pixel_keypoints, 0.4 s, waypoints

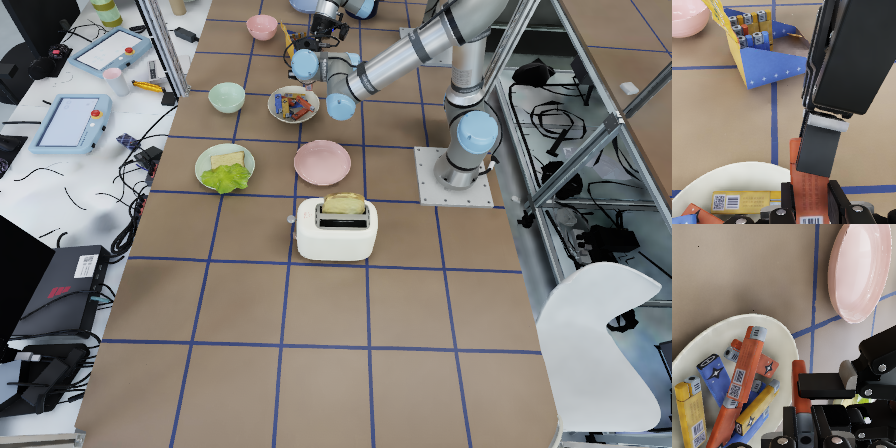R -92 -558 1275, -30 92 24, 3 27 -96, 12. L -97 -526 1273, -3 -27 96, 100 3 4, 25. Camera 999, 5 -49 -87

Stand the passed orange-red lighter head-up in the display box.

R484218499475271496475270505 L472276500481283500465282500
